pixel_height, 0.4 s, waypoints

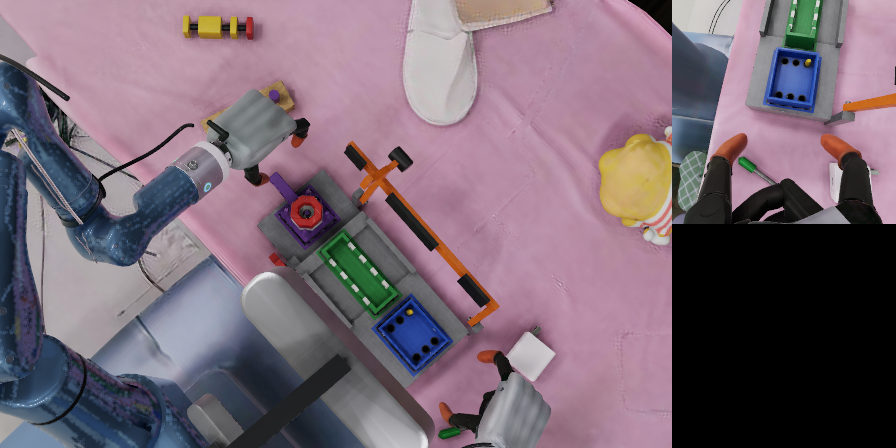R 171 1267 -21, -37 89 27, 63 2 78, 73, tips 29 86 131, 23 148 140, 4 69 73, -14 77 68, -33 79 67. L -79 1277 287, 20 97 -16, 65 -1 76, 54, tips -17 86 128, -3 133 151, 7 71 81, 25 77 72, 45 80 77. Camera 1374, 0 99 15, 100 0 0

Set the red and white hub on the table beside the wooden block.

R464383107500500500506t500501500i500500500r500500500 L301202090499518500507t500501499l500500500
